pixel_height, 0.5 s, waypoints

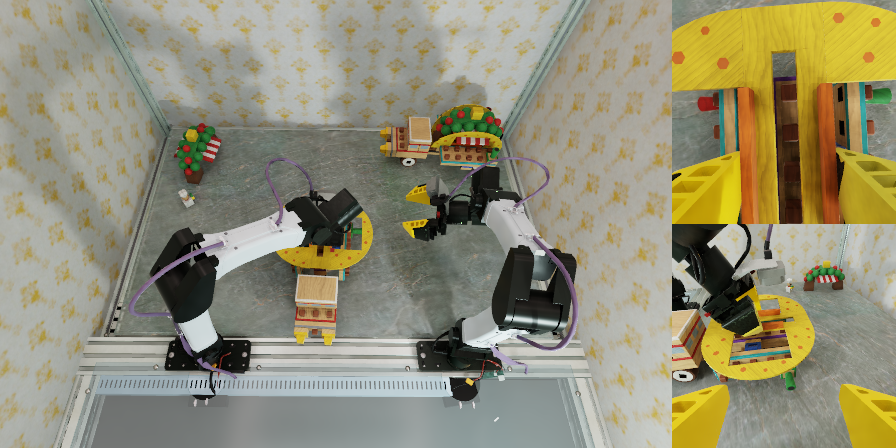R 182 756 464, -95 26 19, 20 2 98, 74. L -30 827 448, 0 88 48, 100 3 -5, 56. Camera 954, 1 87 49, 100 -1 0

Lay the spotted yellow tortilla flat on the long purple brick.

R409211199500500500499 L322237124499501498459
